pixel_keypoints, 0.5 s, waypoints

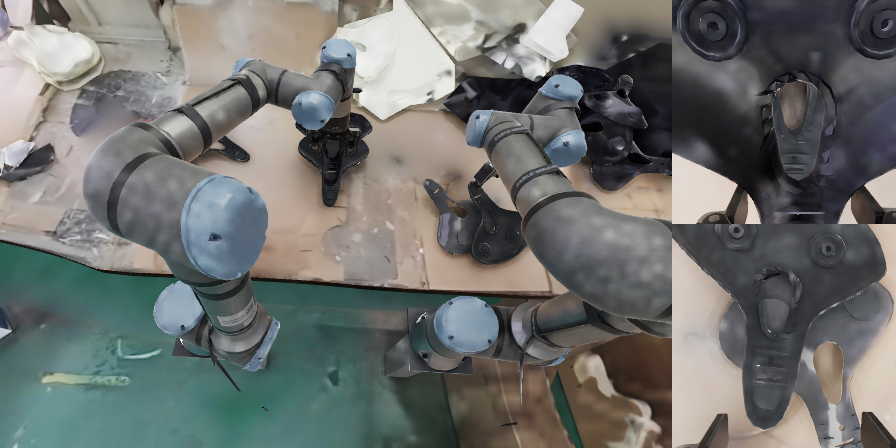R 420 -119 991, -17 52 84, -81 41 -42, 87. L -11 -197 990, -5 49 87, 100 6 2, 72. Camera 959, 2 -46 -89

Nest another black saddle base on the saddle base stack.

R684407502671442497646458506 L498348500505396500487395501
